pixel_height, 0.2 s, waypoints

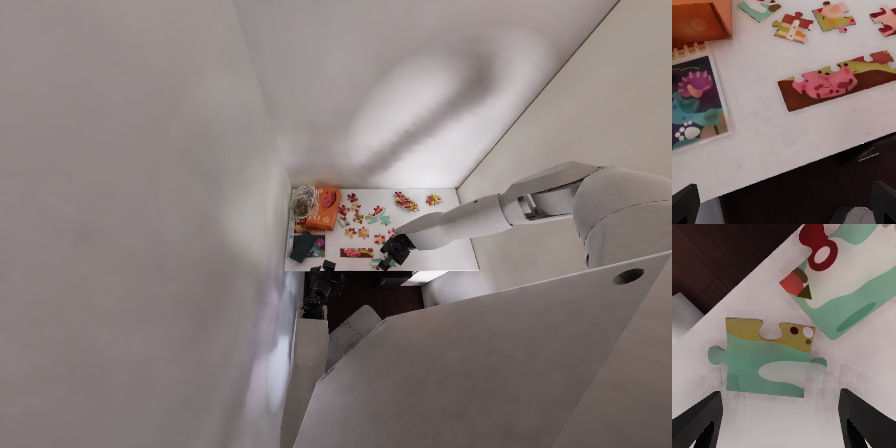R 251 950 297, 0 100 -1, -76 1 65, 61. L -23 861 205, 26 65 72, 94 0 -34, 89. Base. Head -38 65. Camera 983, 0 90 44, 100 0 0

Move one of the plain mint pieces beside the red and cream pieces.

R392257027500508499499 L331272122500500500499 B500500500 E500500
